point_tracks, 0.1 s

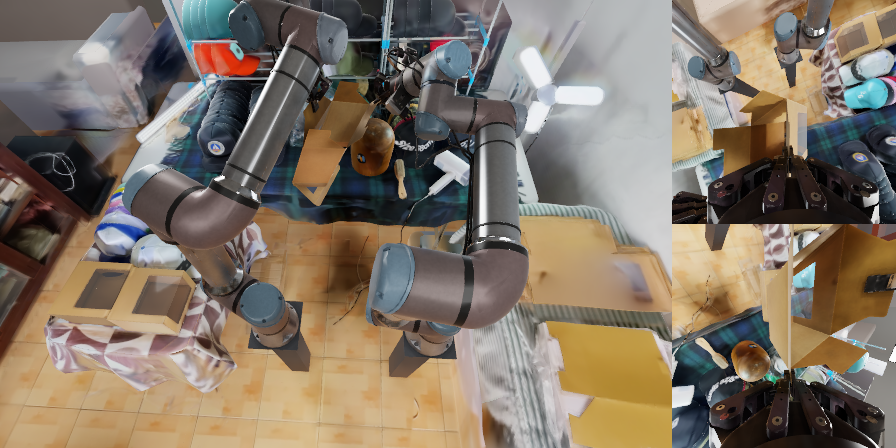R 126 -365 953, -39 -8 92, -72 -59 -36, 3. L -61 -322 885, 13 55 82, -91 -26 32, 3. Camera 1073, -3 -53 -85
0: (402.5, 87.6, 0.843)
1: (381.5, 102.9, 0.957)
2: (376.2, 97.3, 0.949)
10: (304.4, 64.0, 0.786)
11: (310.0, 105.6, 0.888)
12: (317.5, 106.8, 0.881)

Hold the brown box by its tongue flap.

0: (402.5, 91.5, 0.841)
1: (381.1, 105.9, 0.955)
2: (376.4, 101.0, 0.947)
10: (302.7, 59.7, 0.790)
11: (310.2, 102.0, 0.891)
12: (316.7, 102.8, 0.884)
